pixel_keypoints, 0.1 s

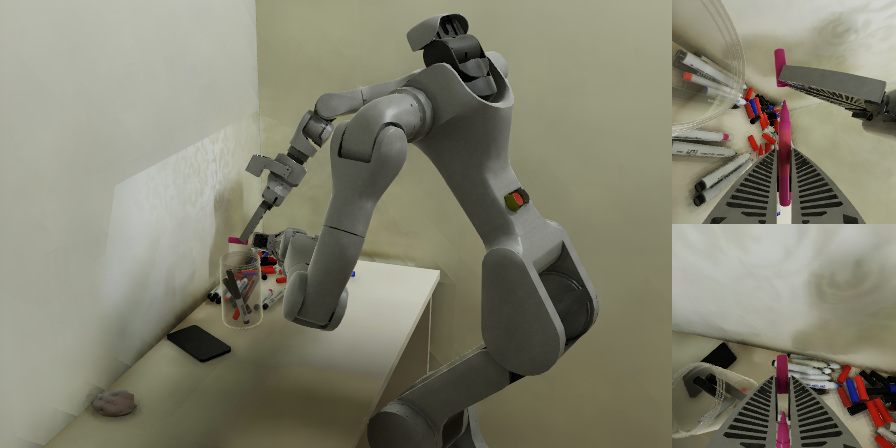R -237 32 2050, -54 83 12, 3 -12 99, 15. L -135 65 2038, -16 4 99, 21 -97 8, 15. Base. Camera 894, 0 -94 -34

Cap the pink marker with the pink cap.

R438463499413521502414519495 L454539500450533500448544500
